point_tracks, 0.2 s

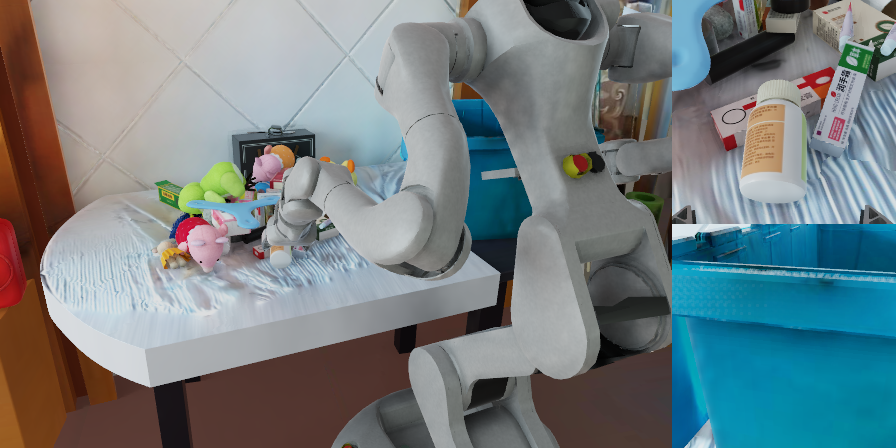R 433 -130 1357, -37 -1 93, 92 -13 36, 119. L -117 52 1239, -18 32 93, 98 2 18, 84. Camera 611, 1 -93 -38
0: (539.8, 169.2, 1.246)
1: (483.4, 175.8, 1.332)
2: (527.3, 170.4, 1.382)
10: (290.7, 230.4, 1.127)
11: (307.9, 246.3, 1.248)
12: (263.3, 246.0, 1.229)

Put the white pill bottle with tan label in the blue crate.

10: (289.1, 231.1, 1.129)
11: (307.1, 247.8, 1.249)
12: (262.6, 247.1, 1.232)
